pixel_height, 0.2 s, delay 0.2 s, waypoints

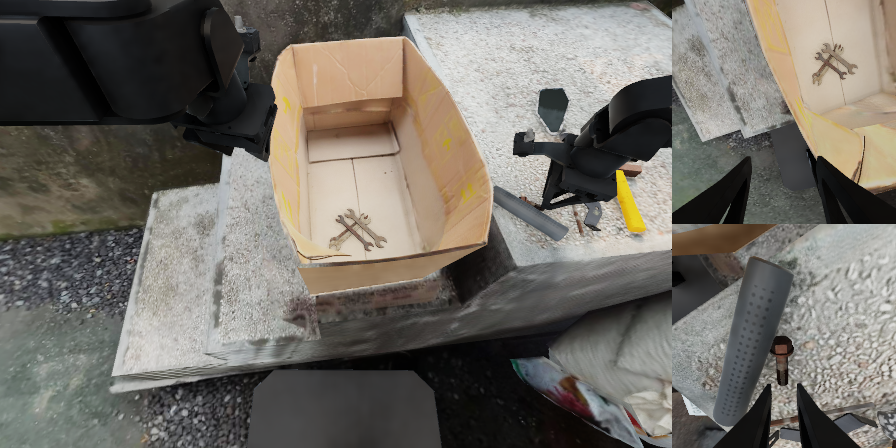R 354 407 285, -2 100 0, 40 1 92, 20. L -121 298 290, 3 98 19, 98 1 -21, 49. Base. Camera 437, 0 86 50, 100 0 0

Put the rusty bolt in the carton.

R546203019500500500501 L247150139500500501501 B500500500
